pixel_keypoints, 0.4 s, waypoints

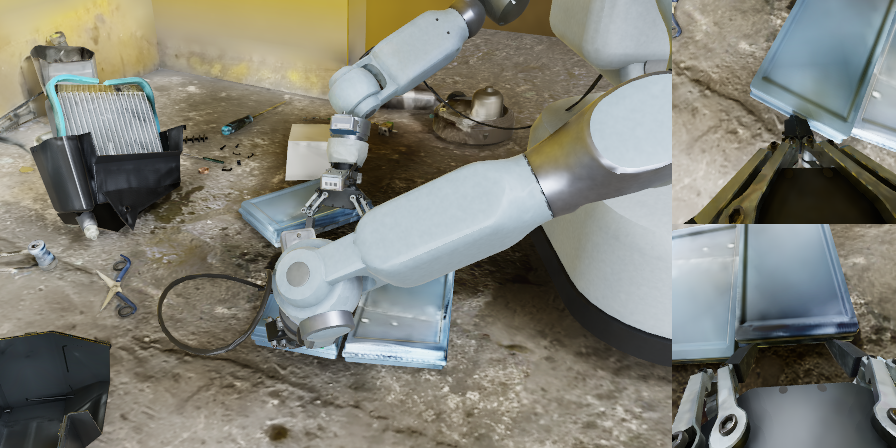R -5 48 1173, -14 99 -2, -97 -13 20, 90. L -63 181 949, -15 41 90, 96 -14 22, 0. Camera 691, 0 -85 -52

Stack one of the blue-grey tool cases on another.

R505441479523544474468533473 L467626520467652520454655521
